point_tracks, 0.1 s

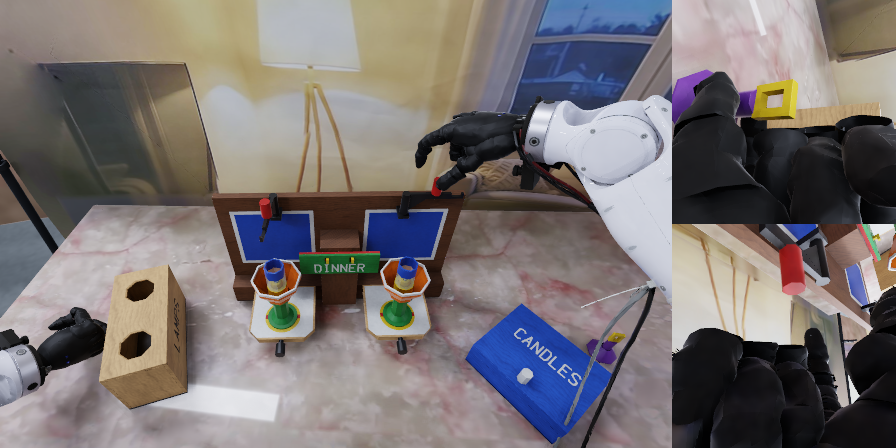R 160 -84 591, -66 67 33, 34 66 -67, 39, tips -21 -125 182, -18 -177 185, -18 -134 104, -4 -136 98, 14 -135 95. L -503 216 746, -38 22 90, 79 -43 44, 10, tips 19 142 190, 15 164 178, 1 131 108, 14 131 99, 30 132 94. Camera 723, 0 -71 -70
0: (494.4, 115.2, 0.552)
1: (425.7, 162.2, 0.611)
2: (444.6, 182.7, 0.571)
3: (-0.021, -0.125, 0.182)
4: (-0.018, -0.177, 0.185)
5: (-0.018, -0.134, 0.104)
6: (-0.004, -0.136, 0.098)
7: (0.014, -0.135, 0.095)
10: (75.6, 332.0, 0.639)
11: (98.7, 325.3, 0.753)
12: (82.9, 333.3, 0.740)
13: (0.019, 0.142, 0.190)
14: (0.015, 0.164, 0.178)
15: (0.001, 0.131, 0.108)
16: (0.014, 0.131, 0.099)
17: (0.030, 0.132, 0.094)

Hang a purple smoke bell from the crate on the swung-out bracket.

0: (494.3, 115.2, 0.552)
1: (425.7, 162.4, 0.611)
2: (444.5, 182.7, 0.571)
10: (73.6, 328.2, 0.640)
11: (95.1, 324.8, 0.752)
12: (84.7, 330.4, 0.743)
14: (0.015, 0.165, 0.178)
